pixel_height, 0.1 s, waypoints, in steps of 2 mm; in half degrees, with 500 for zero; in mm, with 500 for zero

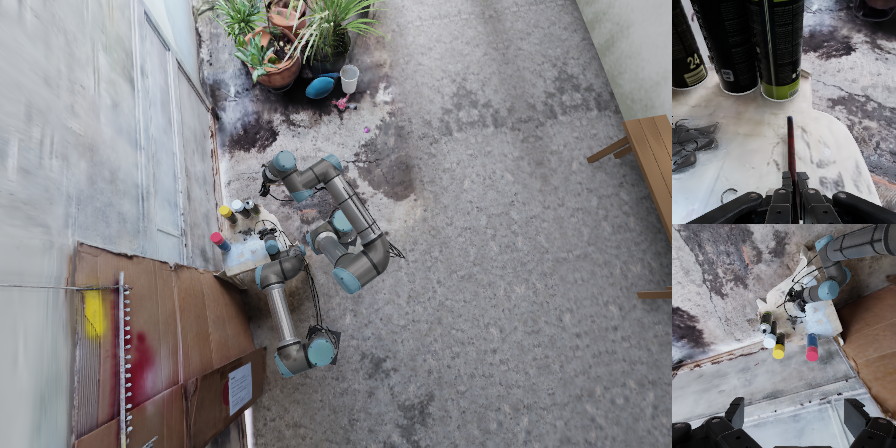R -320 1370 501, -46 89 4, -15 -3 -99, 87. L -469 2204 465, -28 81 52, 88 0 48, 7. Camera 2235, 0 97 23, 100 0 0

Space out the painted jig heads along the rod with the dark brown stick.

R263183433500500500501 L267231010500499500493
